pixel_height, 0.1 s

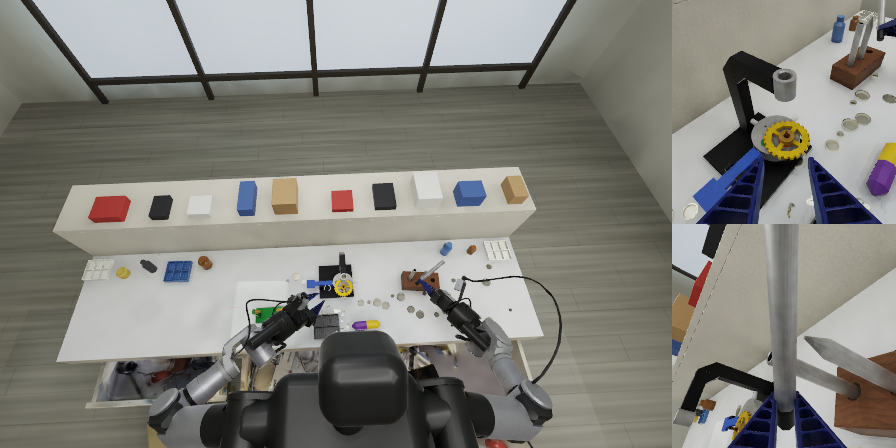R 325 1177 410, -55 19 81, 55 81 18, 14. L -63 1128 328, 67 37 64, 69 0 -72, 35. Camera 1317, 0 87 49, 100 0 0

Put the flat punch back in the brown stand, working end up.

R426282127508505484486 L320298189500500500499
